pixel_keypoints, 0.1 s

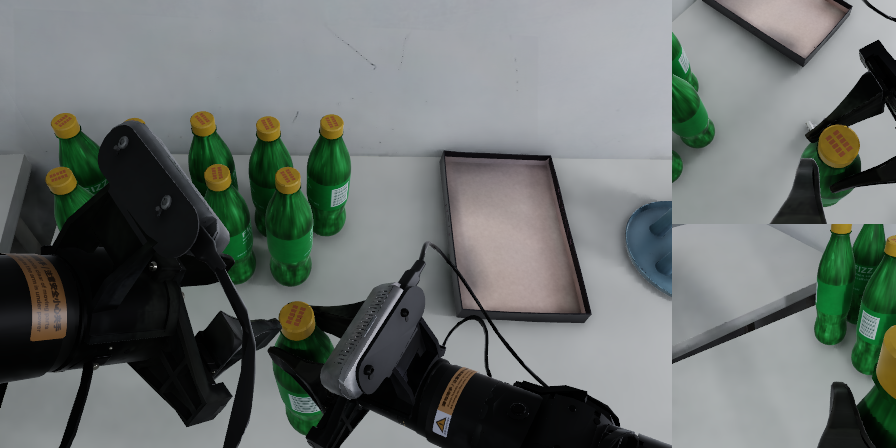R -32 96 483, -82 -23 53, 52 -69 51, 38. L -66 51 375, 55 7 83, 58 68 -44, 53. Camera 721, 5 -56 -83

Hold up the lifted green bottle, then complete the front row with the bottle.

R593729451450644453465615414 L222625487427677487369547493
